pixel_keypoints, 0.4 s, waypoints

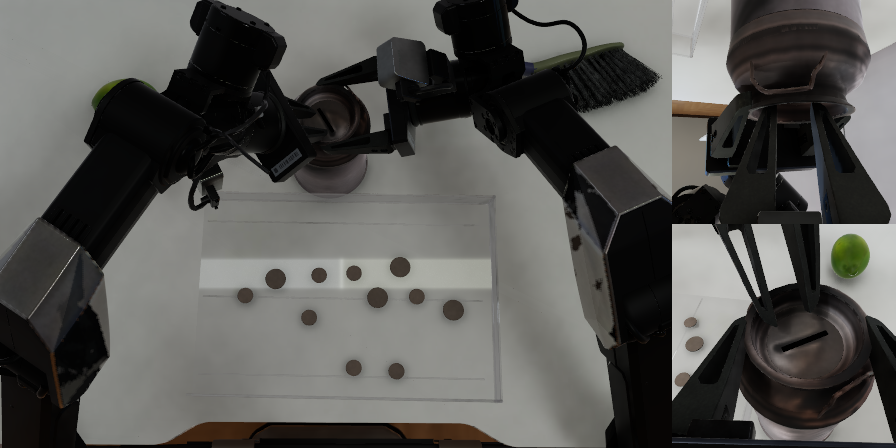R -4 -116 775, -96 16 24, -10 -97 24, 70. L -26 -105 763, 53 -11 84, -47 -86 19, 23. Camera 876, -1 -25 -97

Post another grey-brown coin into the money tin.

R607304500499389502493287498 L414410438471372452478446464
